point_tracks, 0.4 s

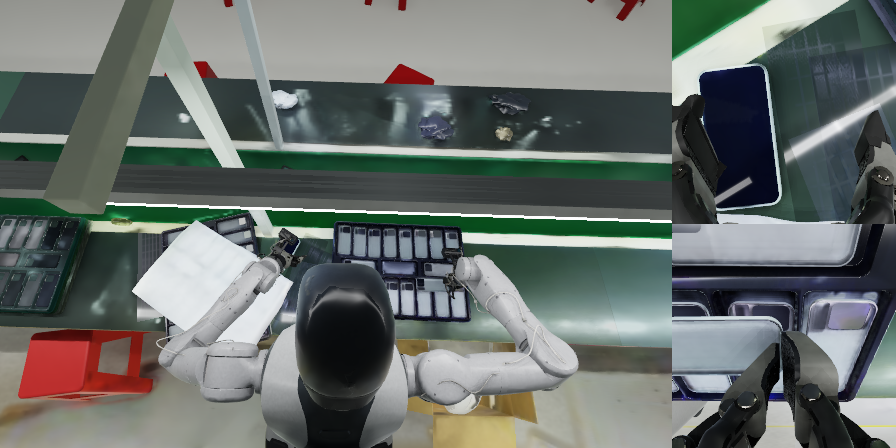R 449 239 1241, -1 37 93, 100 3 0, 1. L -169 105 1274, 36 -30 88, 84 51 -17, 95. Camera 1323, 1 -37 -93
0: (461.1, 278.0, 1.130)
1: (446.8, 284.2, 1.241)
2: (452.2, 284.4, 1.241)
10: (278.9, 262.0, 1.169)
11: (306.0, 257.3, 1.264)
12: (282.8, 242.6, 1.284)

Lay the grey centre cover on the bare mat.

0: (477.7, 287.2, 1.119)
1: (461.9, 292.6, 1.230)
2: (467.0, 292.8, 1.230)
10: (270.1, 260.8, 1.187)
11: (295.0, 255.9, 1.295)
12: (269.5, 243.1, 1.304)
